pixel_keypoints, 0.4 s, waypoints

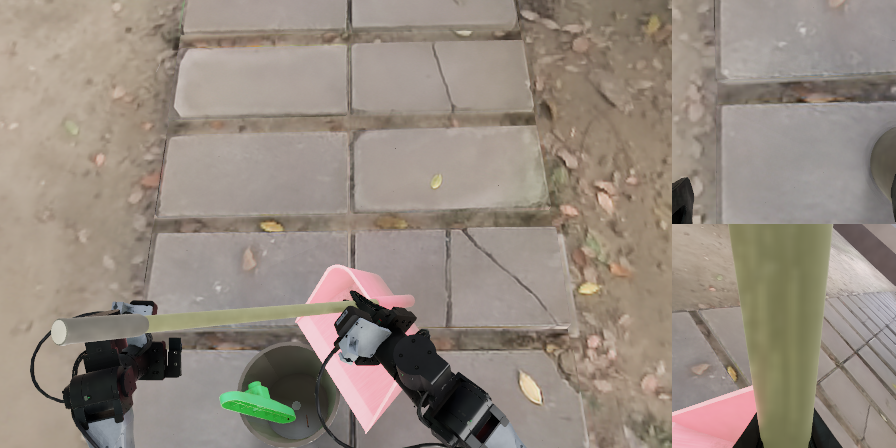R 28 124 974, -56 -60 57, 57 -78 -26, 16. L -337 225 1117, 3 -6 100, 100 0 -3, 98. Camera 1420, -2 -43 -90

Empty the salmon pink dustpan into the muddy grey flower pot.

R621651516565582508573568514
